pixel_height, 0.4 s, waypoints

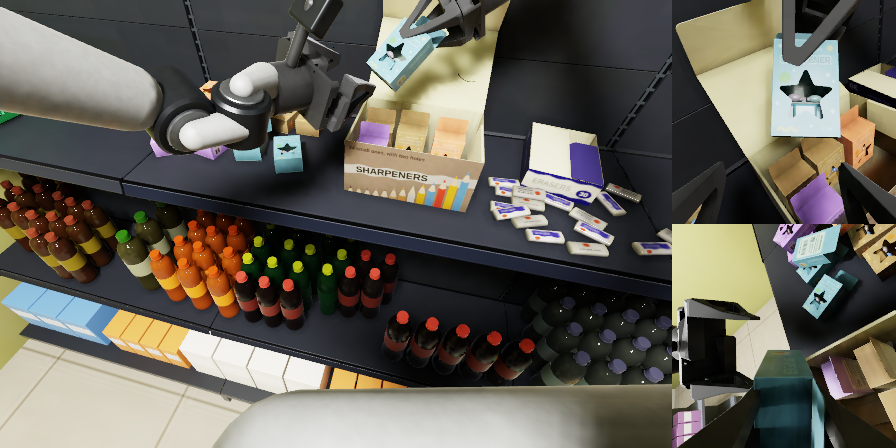R 105 158 509, -84 54 -3, 42 68 60, 28. L 21 191 462, 73 15 67, 63 26 -74, 71. Base. Camera 386, 0 73 69, 100 0 0

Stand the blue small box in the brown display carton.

R415049219521480474497 L313095161471462502501 B500500500
